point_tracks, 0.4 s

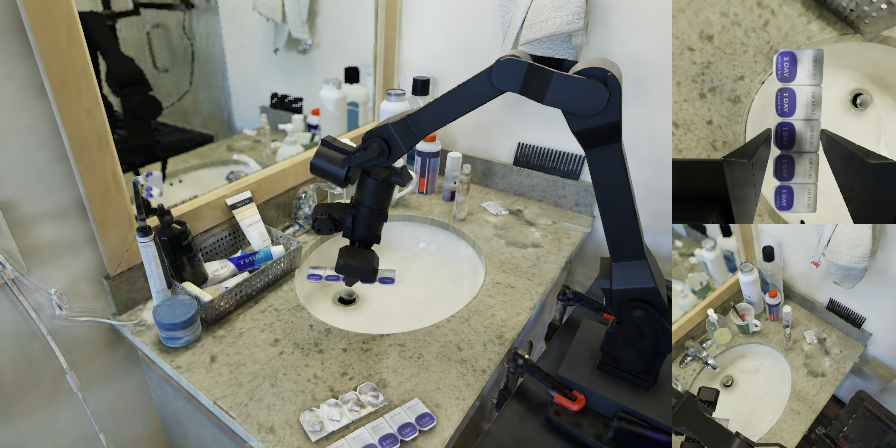R 27 82 763, -21 83 52, 13 -51 85, 40. Camera 524, -1 -86 -51
0: (369.1, 213.0, 0.701)
1: (350.0, 283.7, 0.737)
2: (353.4, 262.3, 0.789)

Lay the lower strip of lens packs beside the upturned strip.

0: (330.6, 266.9, 0.610)
1: (320.1, 347.7, 0.640)
2: (308.8, 324.9, 0.680)
